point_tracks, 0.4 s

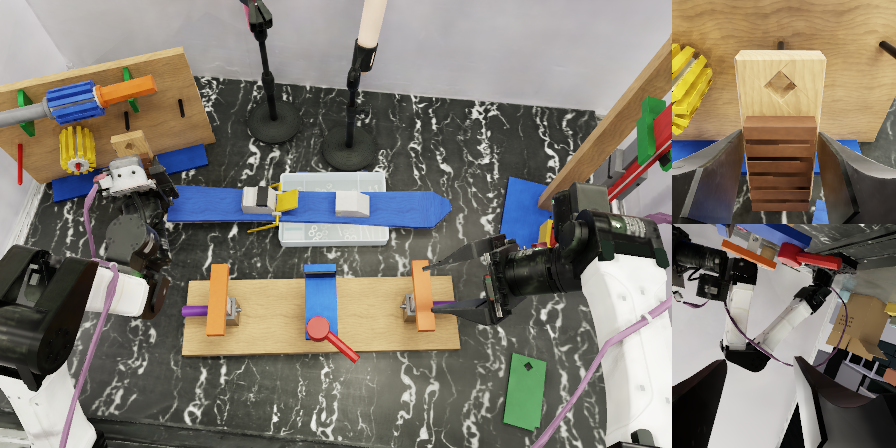R 138 84 679, -77 17 61, 20 98 -3, 51. L -341 -102 883, -28 -91 29, 96 -25 14, 52. Camera 893, 1 -41 -91
0: (530.4, 276.9, 0.606)
1: (434.3, 260.9, 0.681)
2: (445.0, 313.1, 0.678)
10: (150.8, 228.9, 0.848)
11: (159.6, 160.3, 0.888)
12: (117.4, 170.0, 0.878)

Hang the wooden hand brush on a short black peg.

0: (530.4, 277.0, 0.606)
1: (434.2, 260.8, 0.681)
2: (445.0, 313.5, 0.678)
10: (148.6, 220.8, 0.855)
11: (146.0, 156.0, 0.893)
12: (127.8, 160.2, 0.889)
